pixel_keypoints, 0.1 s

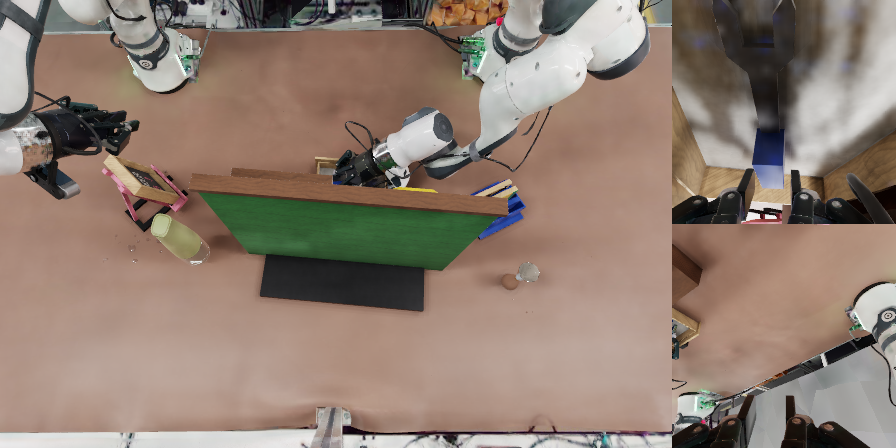R -403 -198 765, 36 -38 85, -81 -58 8, 26. L -11 -109 1108, -71 30 63, 12 94 -31, 30. Camera 1042, -2 -34 -94

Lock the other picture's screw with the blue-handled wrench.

R234363500 L530415498498452498496427498
